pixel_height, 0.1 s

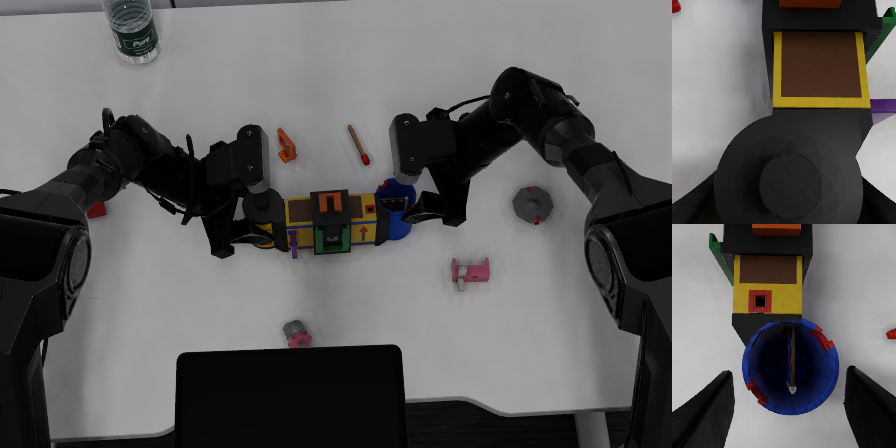R 89 1065 573, -51 86 -4, -9 -1 100, 58. L -91 1104 559, 61 79 4, 7 0 -100, 49. Camera 1144, 0 89 45, 100 0 0

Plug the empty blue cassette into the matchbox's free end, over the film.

R412192084500500499499 L262218040500500500488
